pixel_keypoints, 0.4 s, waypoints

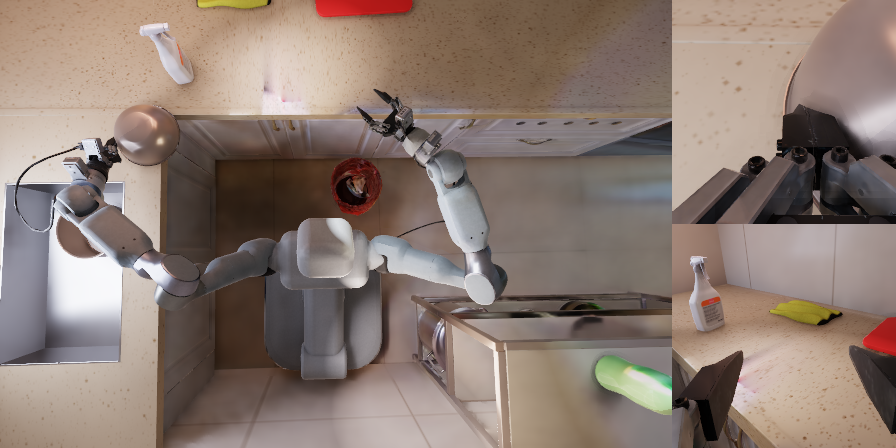R 90 -354 980, -73 -67 11, 68 -73 9, 71. L -714 -280 1115, -7 -76 65, 100 -6 4, 0. Camera 1942, 4 -8 -100

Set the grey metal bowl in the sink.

R563356500522330500541301500 L271407501288371500281372500
